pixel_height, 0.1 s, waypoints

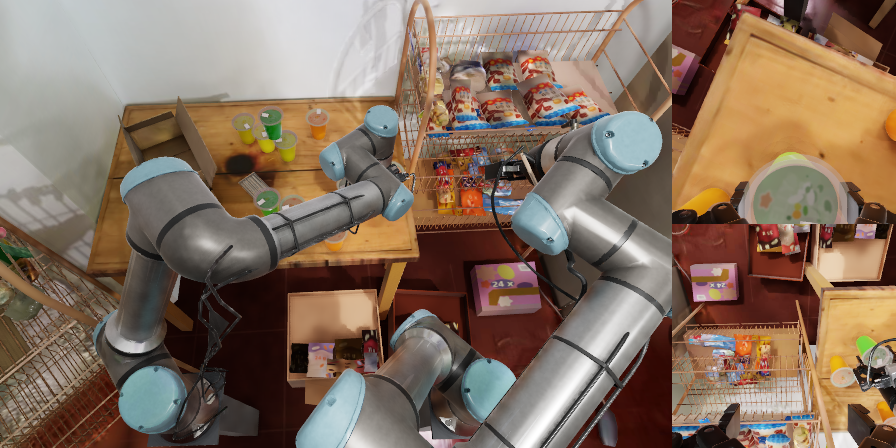R 347 657 470, -2 88 47, -100 -1 -3, 88. L 98 976 626, 0 100 0, -90 0 -44, 75. Camera 1066, 0 88 48, 100 0 0

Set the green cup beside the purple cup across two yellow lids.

L372191119500500500460
